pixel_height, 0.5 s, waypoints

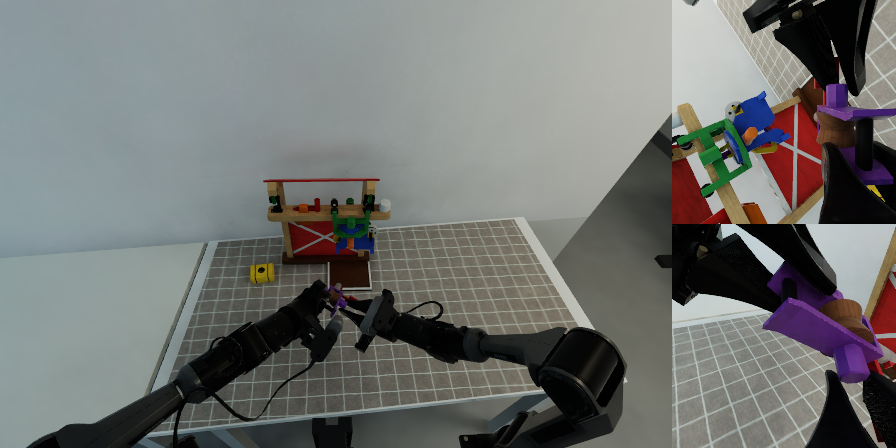R 23 713 380, -82 24 52, 49 -18 85, 16. L -33 669 374, 45 59 67, -46 79 -39, 22. Camera 889, 0 75 67, 100 0 0

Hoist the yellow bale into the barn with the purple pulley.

R348308179501500500484 L322297240503500494515
